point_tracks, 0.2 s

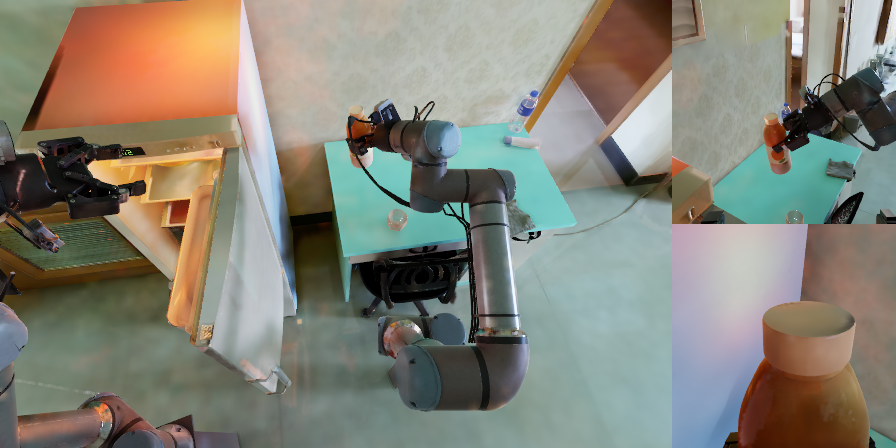R 62 -242 997, -52 -23 82, 73 -61 30, 65. L -318 -86 576, 69 -24 68, 62 68 -39, 87. Camera 1331, 0 -50 -86
0: (386.8, 136.4, 0.898)
1: (347.5, 143.5, 0.984)
2: (369.8, 126.7, 1.009)
10: (38.8, 181.5, 0.494)
11: (148.2, 190.9, 0.555)
12: (120.3, 148.8, 0.597)

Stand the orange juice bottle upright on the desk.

0: (400.8, 139.5, 1.025)
1: (369.7, 144.0, 1.119)
2: (379.6, 136.1, 1.133)
10: (38.9, 181.6, 0.494)
11: (148.3, 191.1, 0.555)
12: (120.3, 148.8, 0.597)
